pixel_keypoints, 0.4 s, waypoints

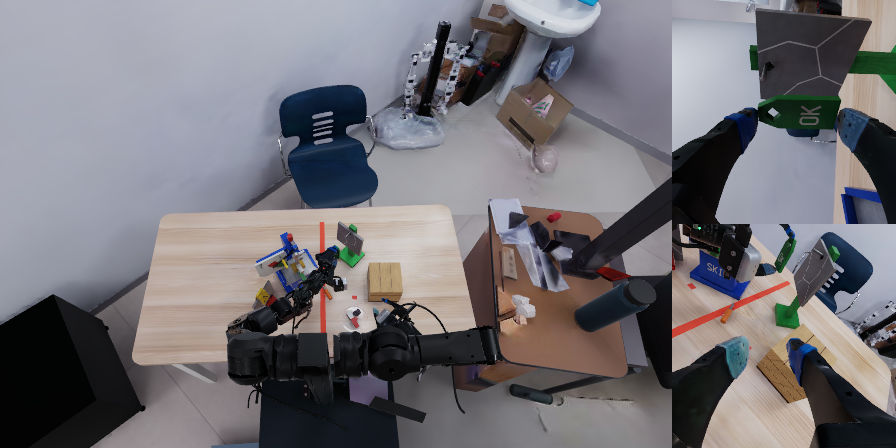R 131 244 1174, -50 -52 69, 68 -73 -6, 30. L -4 101 1303, 50 -69 53, 0 61 79, 63. Camera 1368, 0 -50 -87

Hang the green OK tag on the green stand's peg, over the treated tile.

R567661500536630500549609500 L484573508503537493504528517
